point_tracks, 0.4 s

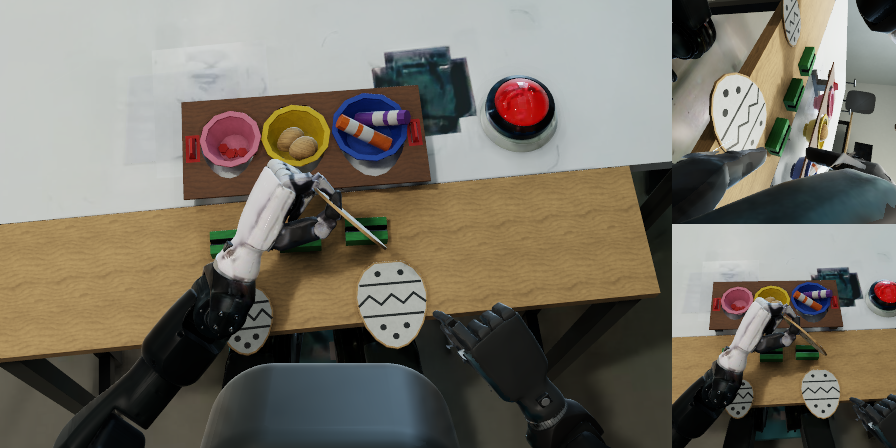R 136 127 1157, -75 -33 57, -35 -54 -77, 28, tips -30 103 170, -36 152 184, -33 98 111, -53 109 113, -68 107 107. L 2 -24 1056, 98 8 21, 16 -91 -39, 0, tips -25 138 114, -18 167 117, -5 129 78, 15 132 75, 29 136 74. Camera 1215, 0 -37 -93
0: (522.9, 361.3, 1.089)
1: (446.4, 331.0, 1.176)
2: (436.8, 314.0, 1.138)
3: (-0.030, 0.103, 0.170)
4: (-0.036, 0.152, 0.184)
5: (-0.033, 0.098, 0.111)
6: (-0.053, 0.109, 0.113)
7: (-0.068, 0.107, 0.107)
10: (235.8, 194.8, 1.032)
11: (338.9, 195.7, 1.052)
12: (336.2, 211.3, 1.060)
13: (-0.025, 0.138, 0.114)
14: (-0.018, 0.167, 0.117)
15: (-0.005, 0.129, 0.078)
16: (0.015, 0.132, 0.075)
17: (0.029, 0.136, 0.074)

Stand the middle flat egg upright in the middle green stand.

0: (525.4, 363.6, 1.089)
1: (448.8, 335.2, 1.178)
2: (438.4, 315.8, 1.137)
10: (303.4, 213.6, 1.008)
11: (363.0, 206.9, 1.106)
12: (354.3, 219.5, 1.113)
13: (-0.025, 0.137, 0.115)
14: (-0.018, 0.168, 0.117)
